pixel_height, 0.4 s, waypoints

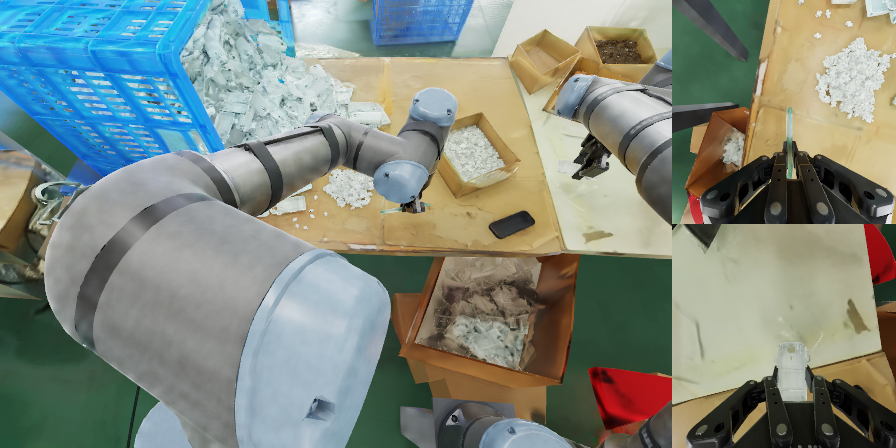R 607 686 516, 0 100 0, -34 0 -94, 44. L 149 683 412, 1 100 -1, -18 1 98, 10. Camera 754, -3 88 47, 100 4 0

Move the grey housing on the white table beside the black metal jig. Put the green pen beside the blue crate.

R644200069500459500460 L356213054501513500490
